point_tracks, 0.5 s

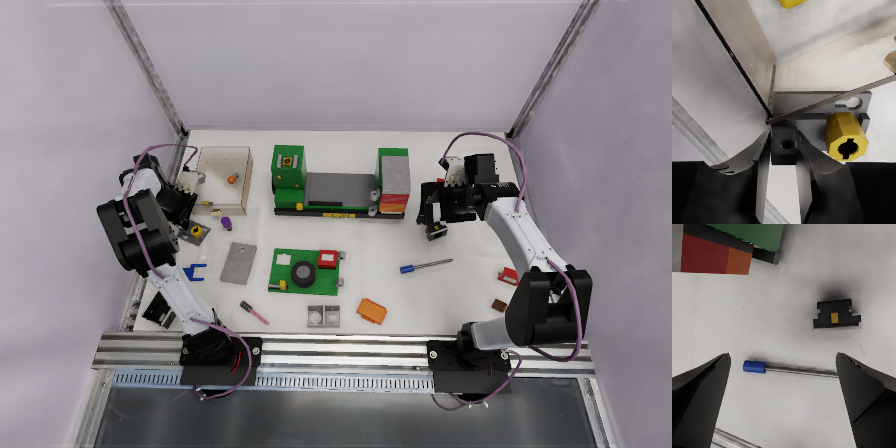R 259 -18 952, -32 0 95, 94 -9 32, 89. L -446 -3 1073, 11 27 96, 91 36 -21, 20. Camera 956, -1 -50 -87
0: (465.5, 216.2, 0.838)
1: (417.0, 218.8, 0.934)
2: (453.0, 215.3, 0.969)
10: (160.8, 210.4, 0.959)
11: (189.7, 225.5, 1.069)
12: (178.5, 220.7, 1.077)

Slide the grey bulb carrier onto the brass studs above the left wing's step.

10: (153.2, 197.1, 0.917)
11: (180.7, 212.8, 1.030)
12: (175.0, 210.2, 1.034)
